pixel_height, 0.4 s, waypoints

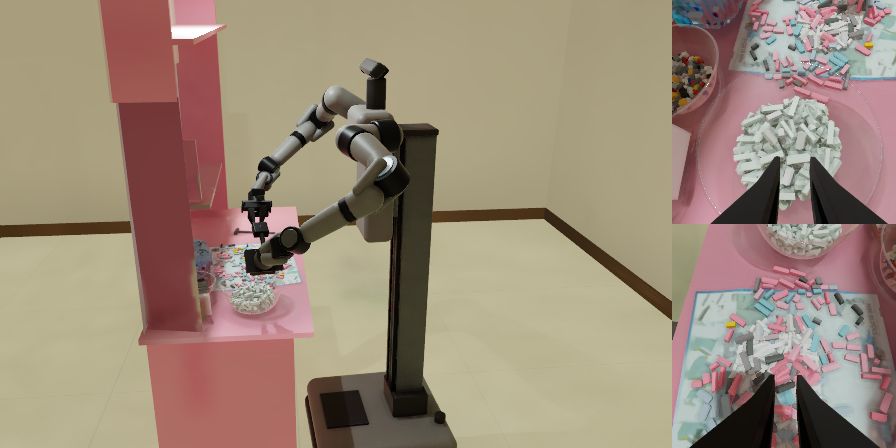R -264 709 1901, 9 67 -73, -98 -7 -18, 14. L -221 711 1575, -28 63 72, 95 6 32, 19. Base. Camera 850, 0 34 94, 100 0 0

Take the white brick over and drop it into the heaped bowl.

done
